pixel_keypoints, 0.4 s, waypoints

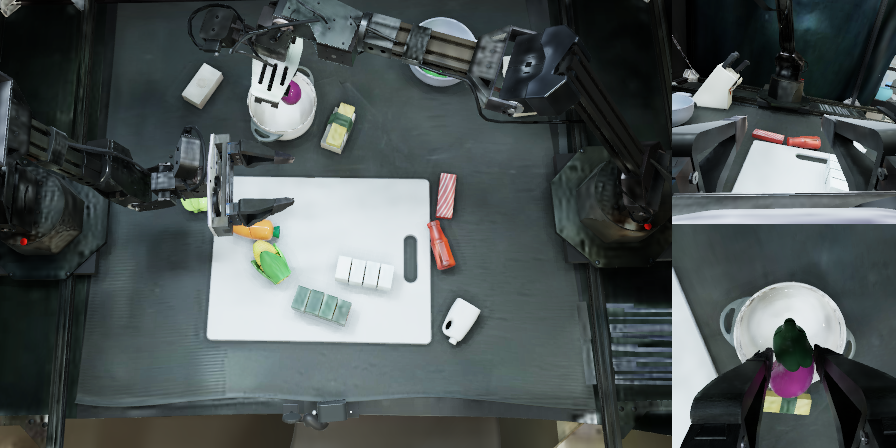R -96 -223 1023, -20 20 96, 23 -94 24, 29. L -71 -64 931, 100 -7 -6, 4 91 -41, 60. Camera 1048, -1 -25 -97

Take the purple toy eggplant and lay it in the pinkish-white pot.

R447262547440325544446296541 L371444500451474499451397501
